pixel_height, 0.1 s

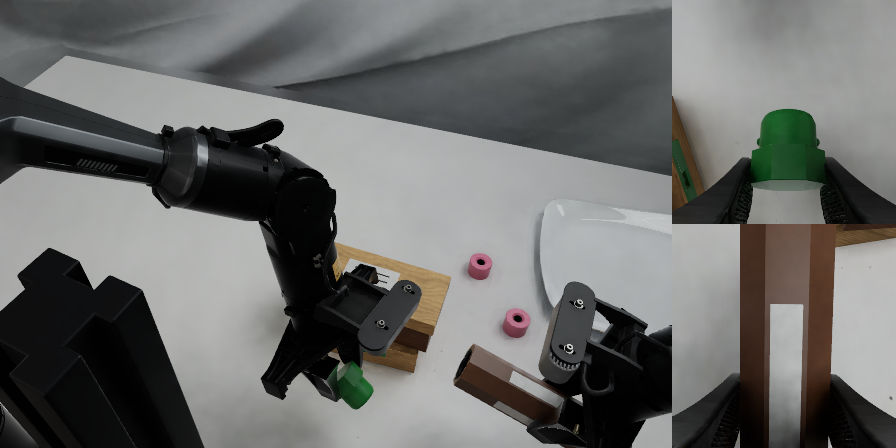R 200 500 249, -41 89 20, 45 0 89, 42. L 4 522 297, 20 96 -18, -56 -4 -83, 35. Camera 616, 0 72 70, 100 0 0

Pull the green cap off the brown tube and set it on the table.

R550408116500500500489 L286380069521513526489
